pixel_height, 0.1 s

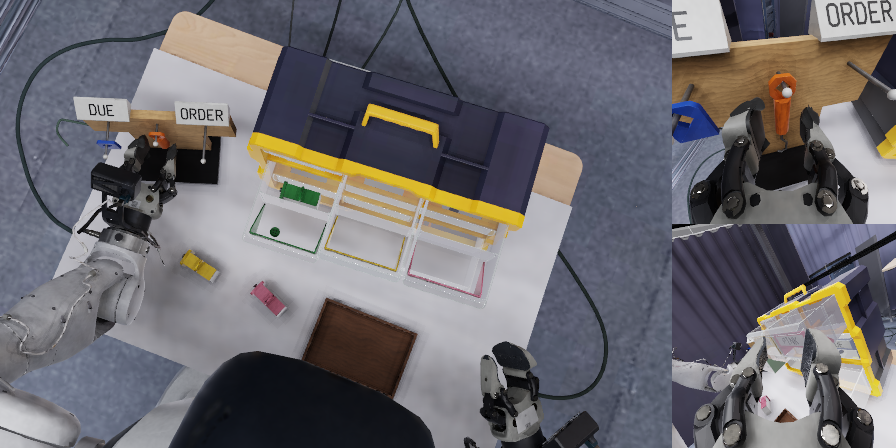R 217 1078 -9, -30 -36 89, 76 47 44, 37. L -284 1246 317, 28 6 96, 96 1 -28, 35. Camera 1376, 0 99 15, 100 0 0

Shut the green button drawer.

R499355298500500500501 L159147131500500500501
